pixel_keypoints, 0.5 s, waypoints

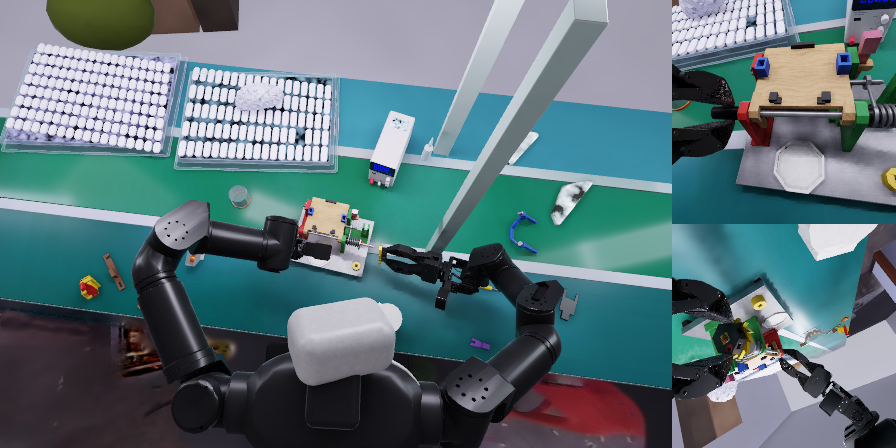R 155 96 1323, -92 -23 33, -5 -74 -67, 40. L -133 16 1356, 4 -18 98, -19 96 19, 18. Camera 1389, 0 -34 -94

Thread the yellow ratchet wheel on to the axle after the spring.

R585563517548543502550536522 L452520500457512499458503501
